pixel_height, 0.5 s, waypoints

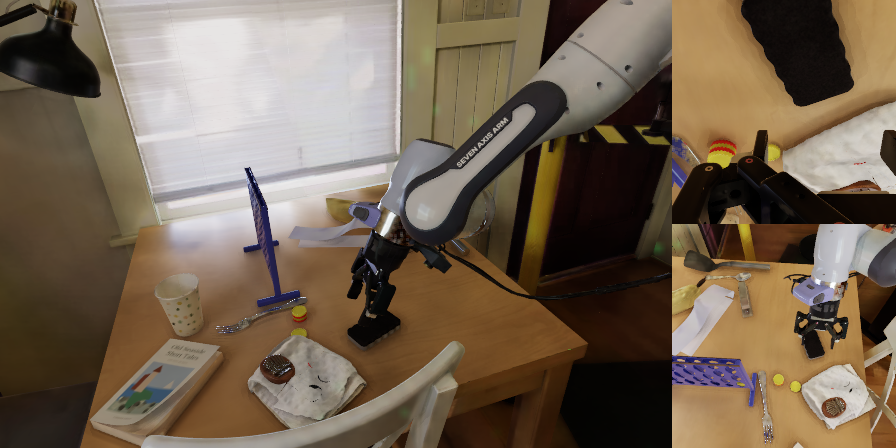R 6 520 619, -42 90 -11, 22 -2 -98, 82. Camera 595, -3 47 88, 100 7 0

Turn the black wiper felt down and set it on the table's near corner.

R382302066491451524501
